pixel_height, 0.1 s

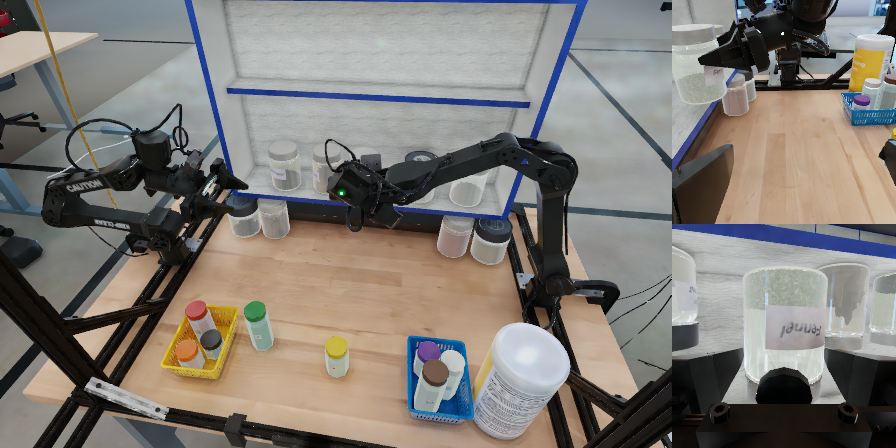R 58 493 740, -8 22 97, -100 2 -8, 77. L -227 483 648, 97 18 -17, -17 -1 -99, 79. Camera 740, -1 66 75, 100 2 0

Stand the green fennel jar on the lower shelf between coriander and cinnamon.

R374158265501509501480 L237197257500500500501
